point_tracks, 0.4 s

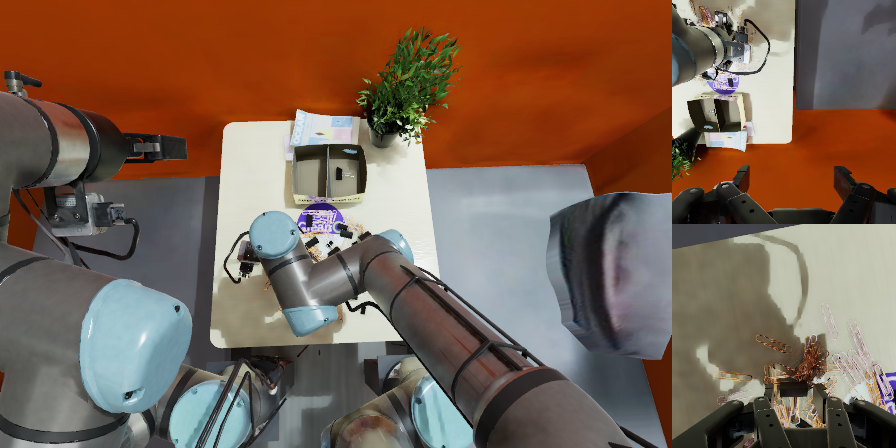R -102 114 846, -2 32 95, 15 -94 32, 45. L -264 -101 501, -2 -17 99, -100 1 -2, 88. Camera 871, 2 -32 -95
0: (286.6, 261.2, 0.732)
1: (289.7, 286.5, 0.835)
2: (295.1, 259.2, 0.856)
10: (89.1, 147.2, 0.383)
11: (106.4, 151.1, 0.500)
12: (184.8, 150.4, 0.502)

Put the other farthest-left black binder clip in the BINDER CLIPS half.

0: (287.4, 262.7, 0.741)
1: (291.7, 278.6, 0.851)
2: (293.7, 268.3, 0.859)
